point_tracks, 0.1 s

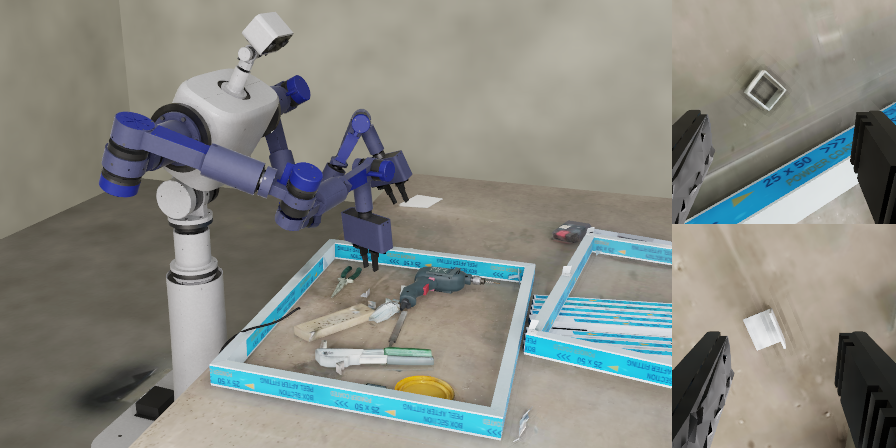R 95 111 1961, 12 90 42, 67 23 -70, 29. L 198 -78 2233, 43 85 30, 70 -10 -71, 40. Base. Camera 871, 0 -94 -34
0: (366.2, 225.1, 1.911)
1: (364.4, 262.2, 1.978)
2: (377.1, 267.2, 1.944)
10: (383.8, 165.2, 2.197)
11: (407.1, 197.7, 2.212)
12: (392.4, 200.2, 2.255)
base: (0.000, 0.000, 0.000)

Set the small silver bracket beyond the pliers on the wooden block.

0: (366.0, 230.6, 1.912)
1: (362.6, 267.4, 1.979)
2: (376.9, 271.6, 1.951)
10: (383.9, 165.2, 2.197)
11: (407.1, 197.8, 2.212)
12: (392.5, 200.2, 2.254)
